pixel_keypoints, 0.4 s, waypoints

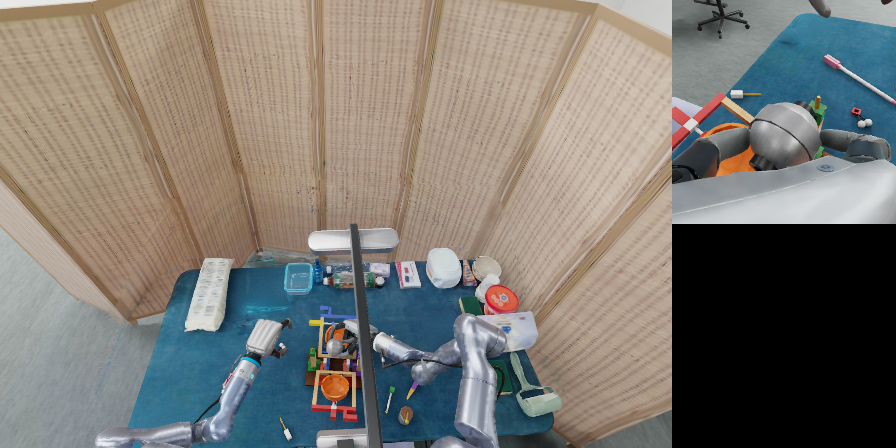R 1 395 1092, -80 60 3, -45 -63 63, 55, tips -14 91 128, -23 140 135, -28 81 85, -45 83 78, -63 85 73. L -153 357 1057, 56 35 75, 17 -93 31, 56, tips -2 84 131, 13 135 149, 16 84 79, 34 90 74, 51 88 66. Camera 1247, 0 -69 -72

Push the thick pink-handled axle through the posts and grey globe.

R530659531505698545500685519t500500500i500500500 L409645528439645523435676517t499502497i500496500
